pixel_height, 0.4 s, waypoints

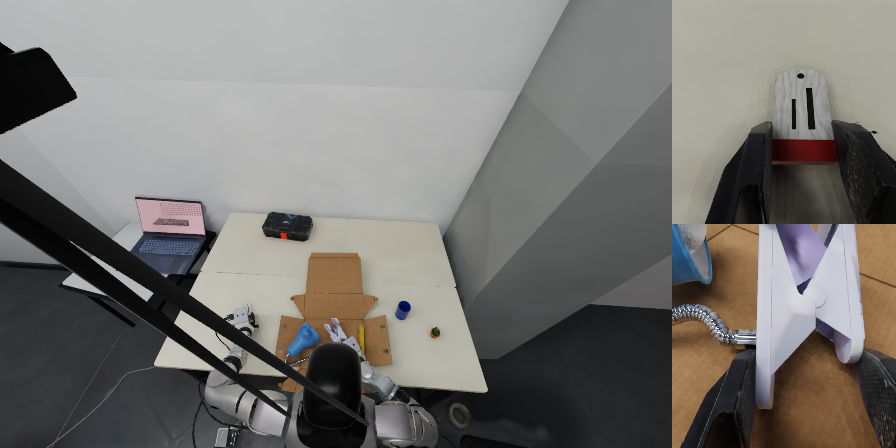R 25 1013 337, -49 46 74, 83 1 55, 51. L -367 1022 455, -22 46 86, 97 0 25, 33. Camera 1034, 0 72 69, 100 0 0

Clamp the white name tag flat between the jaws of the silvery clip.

R342344021500501500494 L246309056501502501467
